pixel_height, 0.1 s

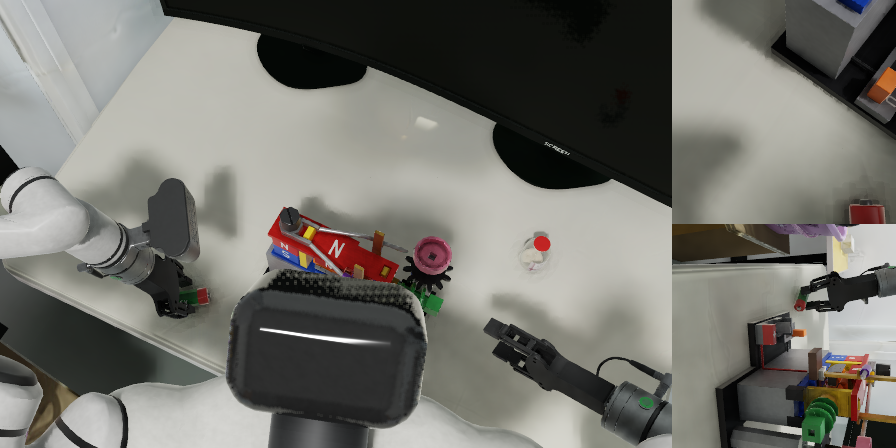R 195 815 229, -71 38 59, -33 -92 19, 53. L -215 955 337, 26 97 4, 18 -1 -98, 36. Camera 981, 0 91 42, 100 0 0

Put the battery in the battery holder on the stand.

R502342166500500500499 L186297018500500500499
